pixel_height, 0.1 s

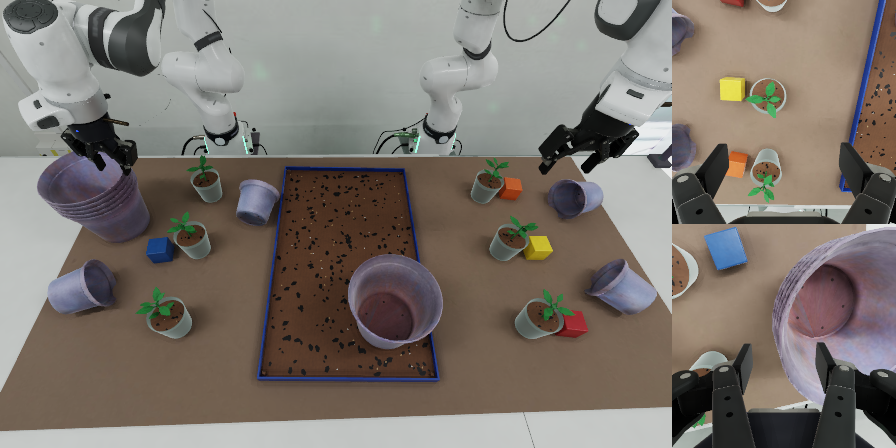R -506 558 554, -17 98 5, -98 -17 10, 55. L 462 462 469, -3 100 1, -100 -3 -7, 88. Camera 802, 2 81 58, 100 -2 0

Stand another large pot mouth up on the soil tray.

R114170239497503501499
